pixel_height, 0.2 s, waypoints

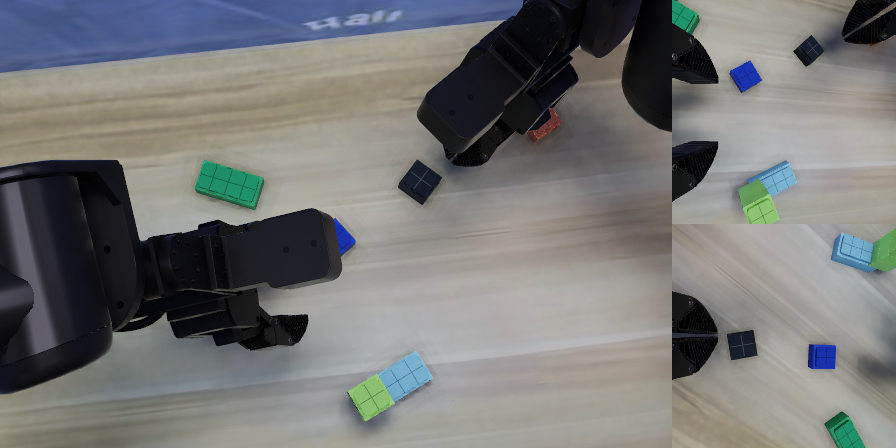R 120 905 245, -24 94 -23, -69 0 72, 2. L -45 874 108, 40 91 8, 17 1 -99, 52. Camera 972, 0 98 19, 100 0 0

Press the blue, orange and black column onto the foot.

R441159061500489500543 L286288098501500500501
